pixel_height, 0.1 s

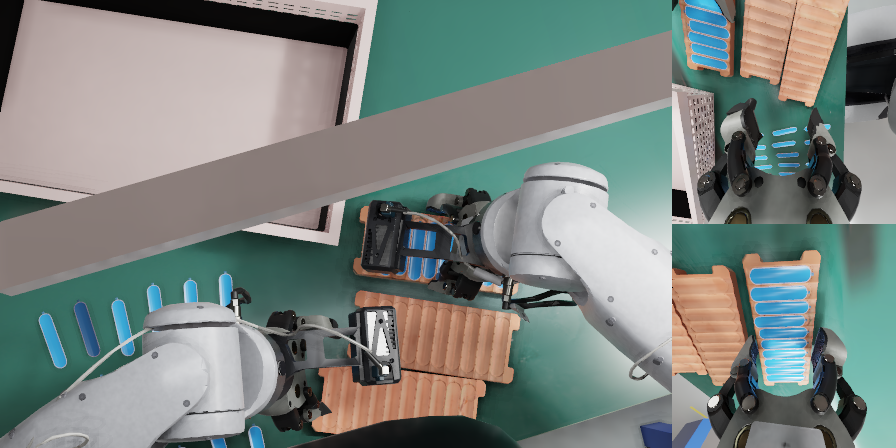R 113 1166 158, -33 94 5, 14 -1 99, 78. L -20 1095 26, 38 92 4, 9 0 -100, 64. Camera 1186, 0 99 16, 100 0 0

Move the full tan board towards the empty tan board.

R441250016499500500512 L315371091500501501499
